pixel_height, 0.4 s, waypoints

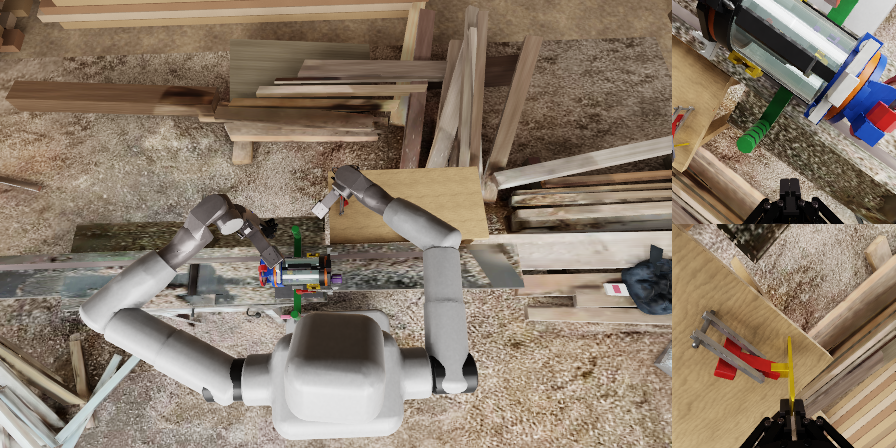R 9 1211 558, -6 92 39, -71 -31 63, 4. L -208 1086 329, 24 97 6, -78 23 -59, 0. Camera 1349, -1 95 32, 100 1 0

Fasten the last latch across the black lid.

R342181176501495500496 L272235263500500500500
